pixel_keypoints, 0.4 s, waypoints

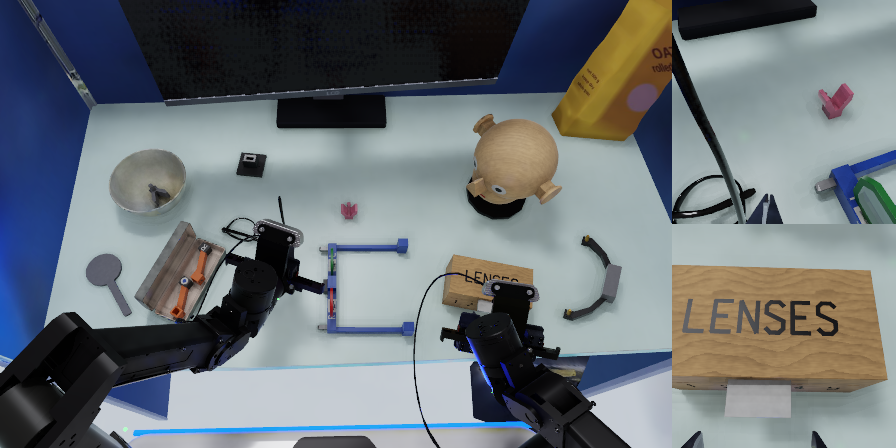R 255 159 811, 14 -27 95, 98 18 -9, 53. L -77 40 860, 32 -55 77, 94 30 -17, 0. Camera 864, 0 -46 -89

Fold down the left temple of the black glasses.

R667701500630636500677650500 L425605495460540496450534495
